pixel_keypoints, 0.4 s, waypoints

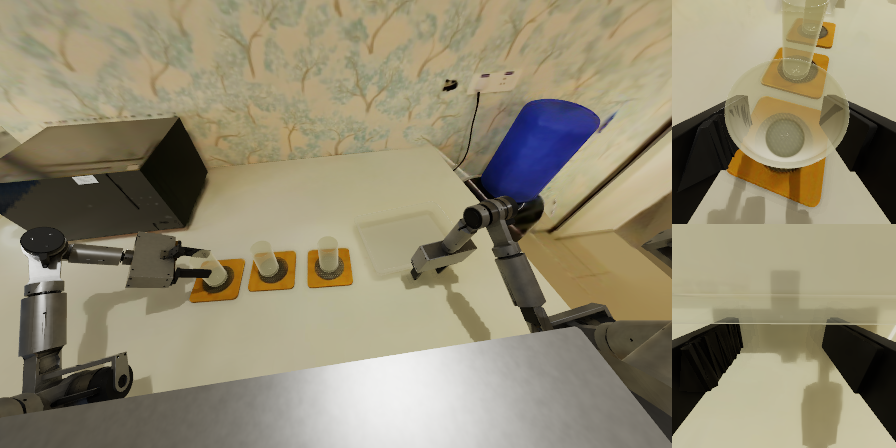R 287 149 723, -2 55 83, 97 -20 16, 72. L -385 116 670, 71 20 67, 38 69 -61, 62. Base. Head -8 49. Camera 682, -1 -66 -75

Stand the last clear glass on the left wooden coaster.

R601537521574566520600557519 L320553505371579499370542508 B500500500 E500500
